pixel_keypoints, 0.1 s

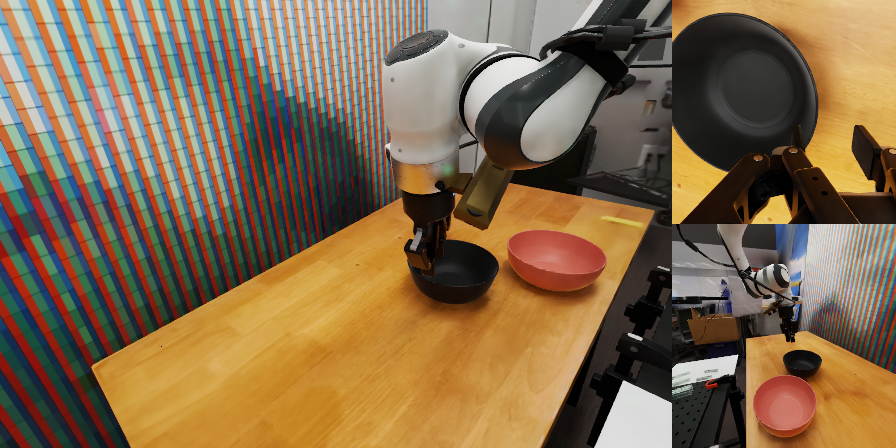R 163 62 606, 22 76 61, -52 62 -59, 42. Camera 454, -8 -89 -44

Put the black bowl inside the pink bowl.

R593491529604551527590591524
